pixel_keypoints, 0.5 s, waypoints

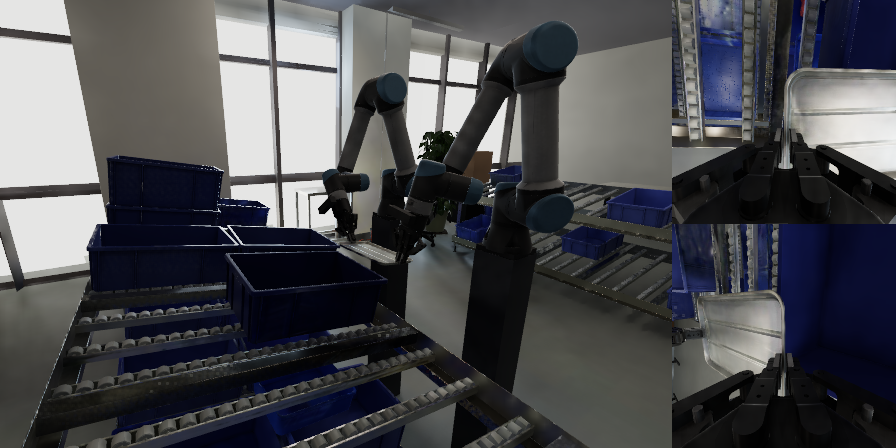R 58 55 1162, 28 88 -39, -52 48 71, 5. L 202 105 962, -23 92 31, -55 -39 74, 7. Camera 670, 0 -97 -26

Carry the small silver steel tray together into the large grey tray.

R505480508515520510514522503 L581483488558528513579548464
